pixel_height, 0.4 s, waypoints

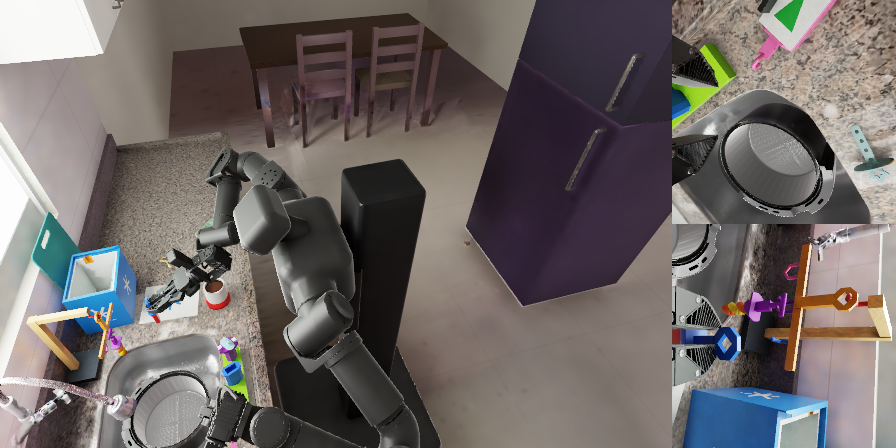R -563 1023 718, -80 43 -42, -47 -1 88, 14. L -297 1045 399, -34 88 34, -90 -41 16, 45. Camera 1164, 0 69 73, 100 0 0

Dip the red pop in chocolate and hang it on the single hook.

R144313132499511500486 L214420120491510498499
